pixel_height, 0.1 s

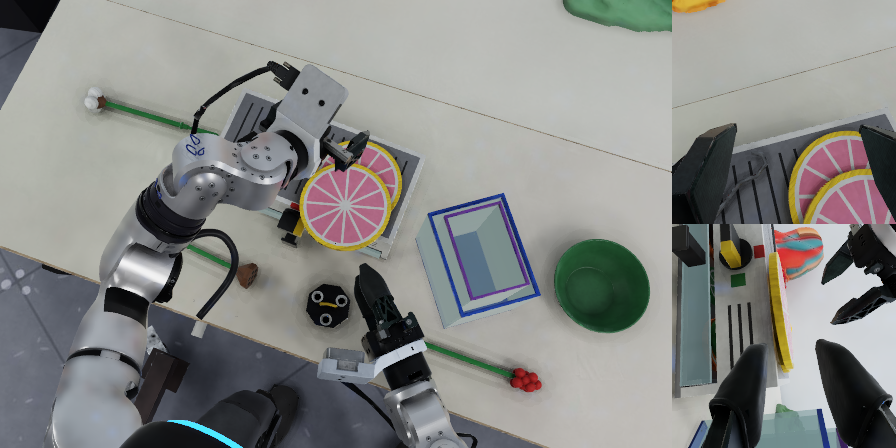R 32 722 134, -40 4 92, 14 -98 10, 28. L 2 664 306, 49 59 64, 79 1 -61, 70. Camera 827, 0 96 26, 100 0 0

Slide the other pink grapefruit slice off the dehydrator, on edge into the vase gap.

R356277101504497495501 L336117163500499499499
